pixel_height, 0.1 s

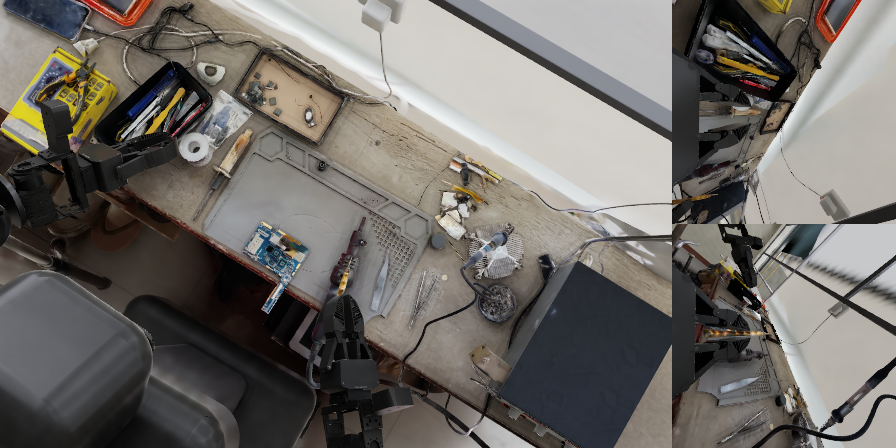R 9 1262 47, -10 16 98, 79 62 -2, 11. L -284 1248 315, 75 48 45, 65 -63 -42, 29. Camera 1363, 0 99 14, 100 0 0

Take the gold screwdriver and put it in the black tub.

R327287105503499512495 L173146115496502493501
